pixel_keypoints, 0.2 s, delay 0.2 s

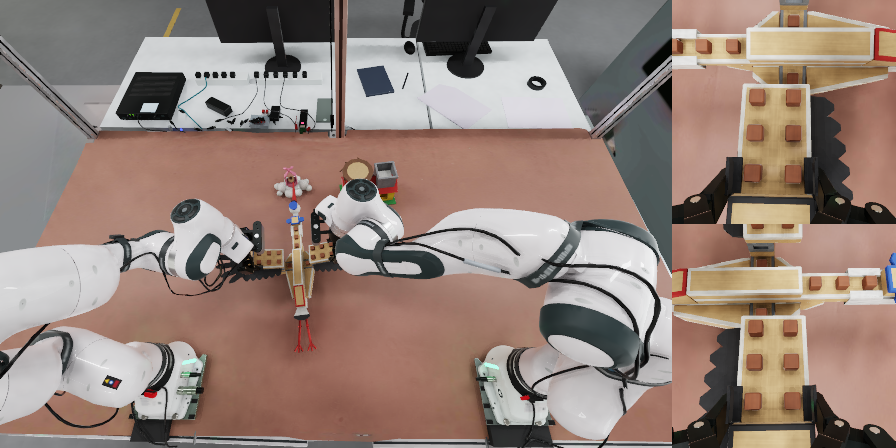R -9 82 950, -20 46 87, -9 -89 45, 71. L -260 112 953, 22 41 89, 11 89 -44, 71. Camera 1046, -1 -44 -90

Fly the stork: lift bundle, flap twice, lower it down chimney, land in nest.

R501510512494544521493523501 L400527496418557506418535488
